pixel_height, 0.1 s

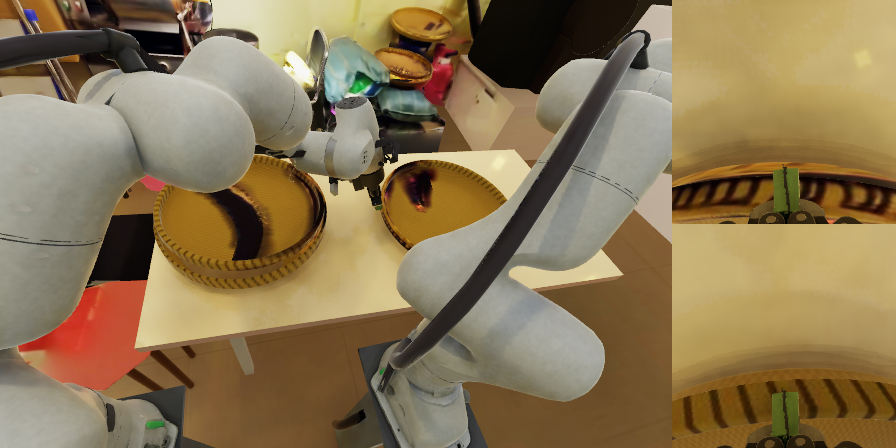R 640 644 643, -38 92 -4, 5 -2 -100, 0. L 201 655 621, 37 93 1, -7 2 100, 0. Camera 713, 9 77 63, 99 -11 0

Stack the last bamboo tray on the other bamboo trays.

R510213043502500499500 L380209042502501499501
